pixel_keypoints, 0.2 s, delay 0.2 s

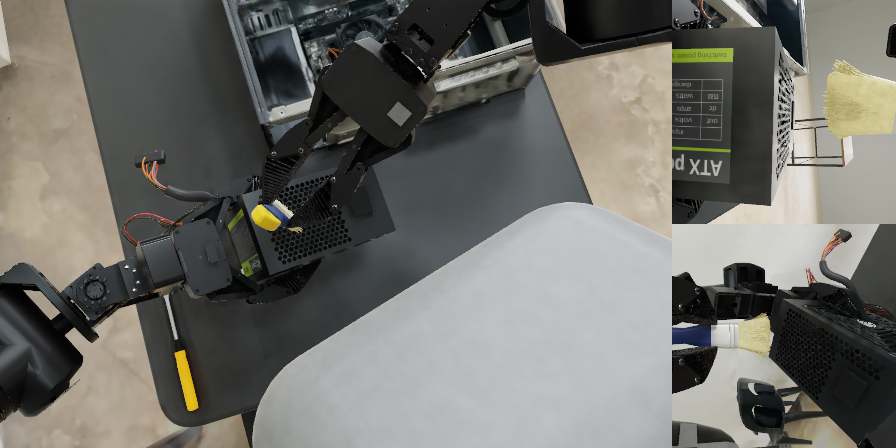R -48 -14 532, -60 67 44, 75 66 3, 20. L -30 -1 715, 89 -30 35, 34 94 -6, 89. Camera 883, 0 -18 -98

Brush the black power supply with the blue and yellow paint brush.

R516343516428479515444500514 L383547494488541488468463495
